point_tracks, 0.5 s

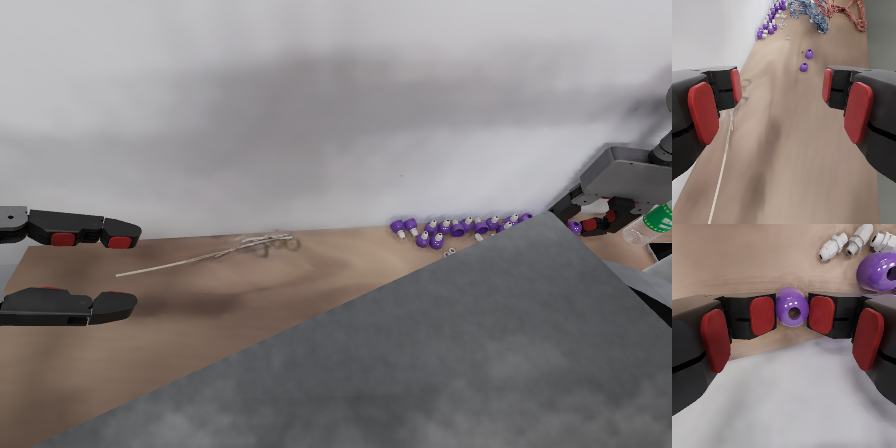R 669 15 901, 1 53 85, -97 -19 13, 9. L -338 73 517, 77 16 62, 24 83 -50, 106. Base. Head -25 55. Camera 778, -1 -55 -84
0: (603.4, 205.0, 0.799)
1: (579.1, 230.5, 0.899)
2: (568.2, 228.5, 0.903)
10: (24.7, 263.2, 0.442)
11: (123.0, 306.5, 0.485)
12: (129.9, 235.9, 0.549)
base: (0.000, 0.000, 0.000)
head: (-0.436, 0.960)

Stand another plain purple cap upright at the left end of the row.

0: (606.7, 204.6, 0.791)
1: (580.4, 230.4, 0.891)
2: (572.6, 229.0, 0.894)
10: (24.8, 263.2, 0.442)
11: (123.0, 306.3, 0.486)
12: (130.0, 235.9, 0.548)
head: (-0.434, 0.957)
